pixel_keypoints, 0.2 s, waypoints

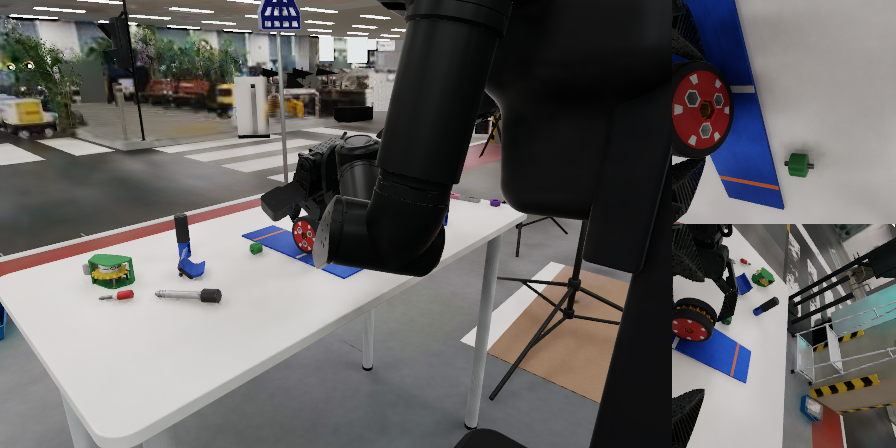R 81 -174 1009, -91 39 15, 17 2 99, 95. L -64 32 997, -18 60 78, -65 -67 36, 86. Camera 403, 0 -94 -34

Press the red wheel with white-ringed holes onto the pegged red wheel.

R585351500533377501538392501 L480471500456497501489549498
